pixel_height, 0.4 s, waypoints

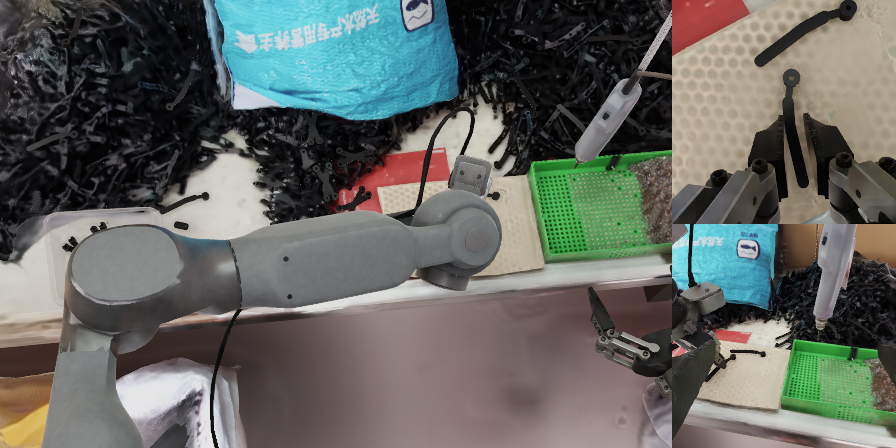R 339 911 319, -26 26 93, 96 -1 27, 100. L 170 1106 458, 13 92 37, 95 0 -32, 12. Camera 1143, 0 92 39, 100 0 0

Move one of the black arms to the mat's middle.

L454231036500500500513
